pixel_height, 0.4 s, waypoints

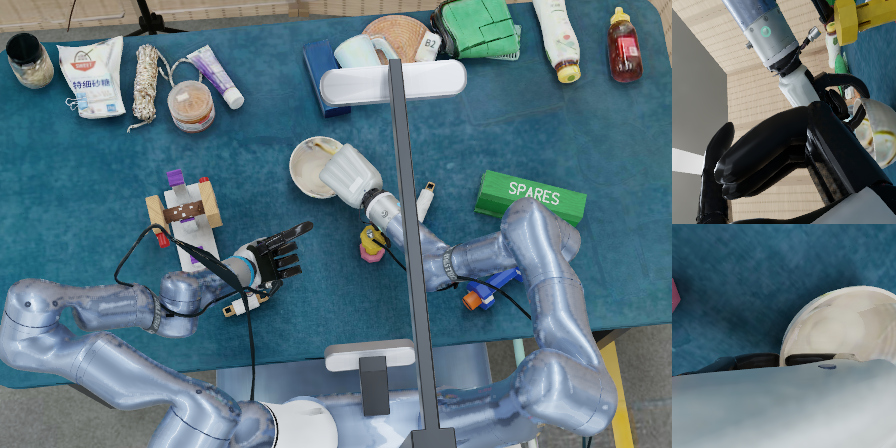R 18 1431 610, -9 98 18, -75 -18 63, 4, tips -4 100 106, -21 103 138, -25 79 89, -39 79 74, -58 82 68. L -49 1326 486, 74 -17 66, -6 95 31, 94, tips 8 70 140, 21 154 145, 24 77 86, 39 75 74, 56 75 66. Camera 1474, 0 94 35, 100 0 0

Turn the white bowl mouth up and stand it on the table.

R346185043499500500525t498497507i499509504 L307229148500500500448t498519489i503475501
